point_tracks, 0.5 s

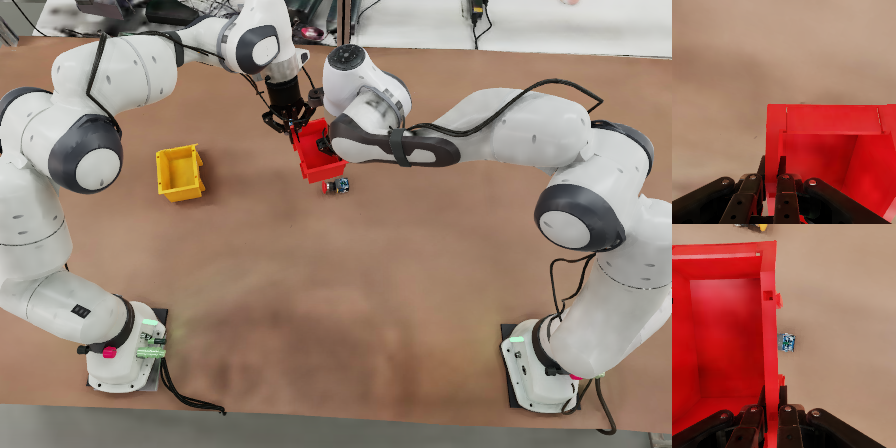R 17 -171 1143, -1 38 93, 95 -27 12, 11. L -107 -222 1164, 12 69 72, 95 -29 12, 11. Camera 1200, 0 -39 -92
0: (343.8, 128.7, 1.031)
1: (336.8, 157.5, 1.141)
2: (348.5, 154.4, 1.144)
10: (284.9, 96.1, 1.078)
11: (300.0, 136.1, 1.166)
12: (288.3, 139.3, 1.162)

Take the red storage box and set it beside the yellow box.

0: (343.8, 128.7, 1.031)
1: (330.0, 159.3, 1.139)
2: (355.2, 152.6, 1.147)
10: (285.0, 96.1, 1.078)
11: (297.9, 136.7, 1.165)
12: (290.4, 138.8, 1.163)
